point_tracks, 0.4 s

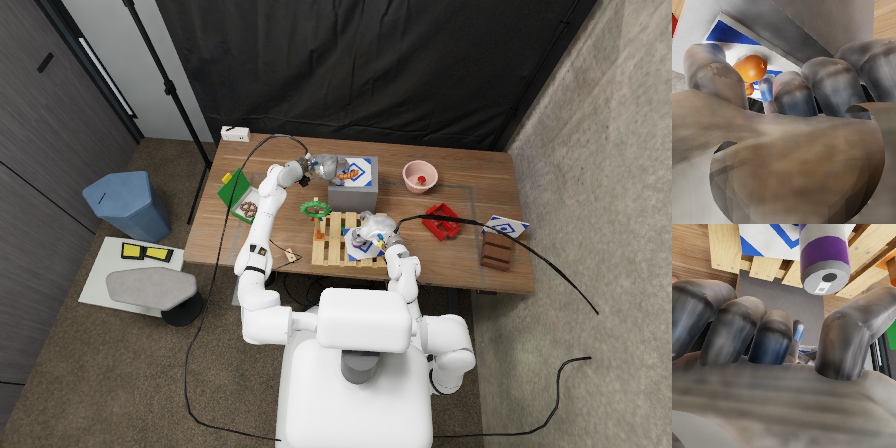R 94 23 1317, -47 26 84, -36 82 -45, 74, tips -55 -128 219, -61 -220 220, -19 -163 136, 2 -167 131, 22 -172 125. L 28 -189 1419, 55 53 64, 27 -84 46, 45, tips -45 136 216, -47 203 218, -11 152 137, 10 155 132, 31 158 127. Camera 1379, 1 -48 -88
0: (380.1, 221.7, 1.216)
1: (365.4, 220.0, 1.338)
2: (357.2, 241.0, 1.296)
3: (-0.055, -0.128, 0.219)
4: (-0.061, -0.220, 0.220)
5: (-0.019, -0.163, 0.136)
6: (0.002, -0.167, 0.131)
7: (0.022, -0.172, 0.125)
10: (326.0, 156.9, 1.341)
11: (345.2, 170.2, 1.434)
12: (340.9, 182.9, 1.404)
13: (-0.045, 0.136, 0.216)
14: (-0.047, 0.203, 0.218)
15: (-0.011, 0.152, 0.137)
16: (0.010, 0.155, 0.132)
17: (0.031, 0.158, 0.127)

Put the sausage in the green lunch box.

0: (380.1, 221.7, 1.216)
1: (365.5, 219.8, 1.339)
2: (357.1, 241.2, 1.295)
10: (326.2, 156.8, 1.342)
11: (343.9, 174.5, 1.424)
12: (342.6, 178.4, 1.414)
13: (-0.039, 0.147, 0.213)
14: (-0.042, 0.191, 0.217)
